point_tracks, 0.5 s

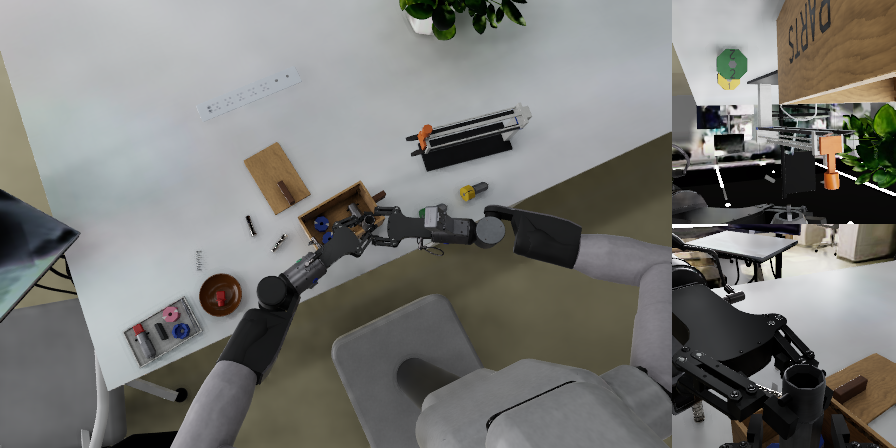R 76 3 974, -98 -6 19, 10 -97 21, 45. L 68 0 950, 76 -58 30, -64 -75 16, 25. Camera 1120, 0 -22 -98
0: (423.7, 228.6, 0.952)
1: (368.4, 239.5, 0.968)
2: (370.7, 211.7, 0.981)
10: (325.4, 256.9, 0.914)
11: (360.4, 216.3, 0.954)
12: (373.7, 231.7, 0.947)

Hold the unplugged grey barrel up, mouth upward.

0: (422.9, 228.4, 0.953)
1: (368.3, 232.0, 0.972)
2: (369.4, 218.4, 0.979)
10: (325.3, 257.0, 0.915)
11: (361.7, 218.0, 0.953)
12: (372.2, 230.1, 0.948)
